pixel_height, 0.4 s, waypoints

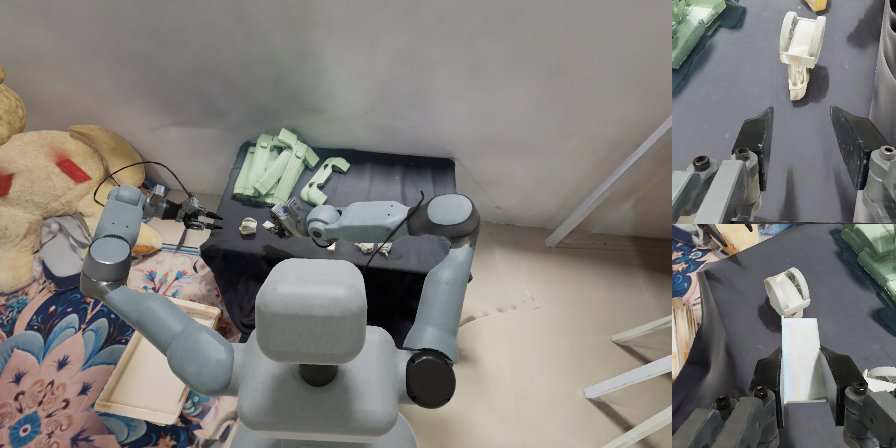R -226 1009 689, -64 66 40, 53 -1 85, 24. L -415 1039 727, 79 60 13, 16 0 -99, 37. Camera 1115, 0 82 57, 100 0 0

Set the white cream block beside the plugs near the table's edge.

R264238065499507501476 L220223076500500500501
